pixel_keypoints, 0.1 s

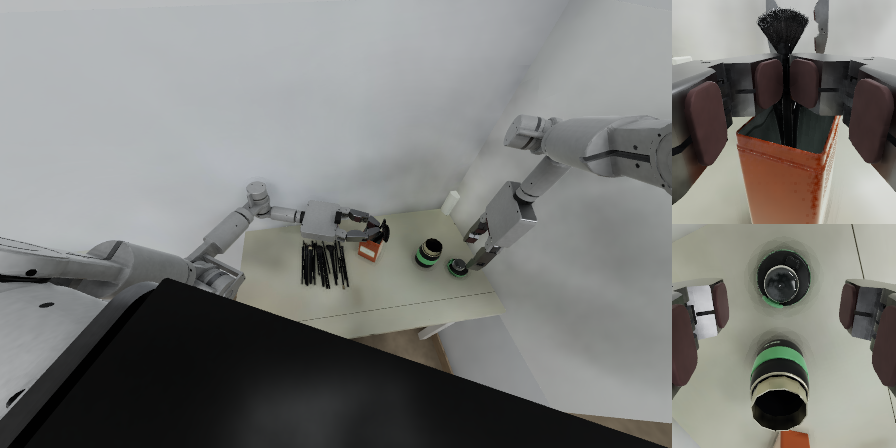R 492 105 796, 1 61 79, -29 76 -58, 101. L 160 20 814, 99 15 -3, -14 81 -56, 15. Base. Head 18 53. Camera 833, -1 -60 -80

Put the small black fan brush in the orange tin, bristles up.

R652515500633523500635564500 L511502506541518499542500512 B500500500 E500500
